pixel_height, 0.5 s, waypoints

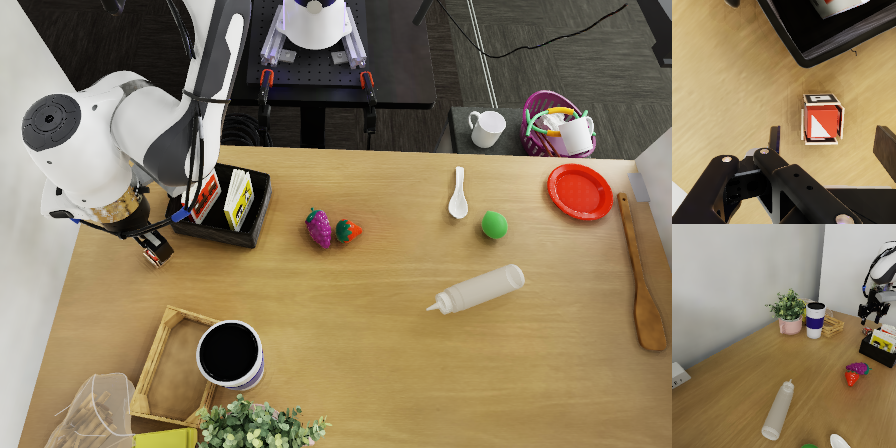R -293 765 331, 1 100 0, 76 -1 -65, 70. Camera 828, 4 90 44, 100 -5 0

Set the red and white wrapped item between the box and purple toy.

R158253017500500501459
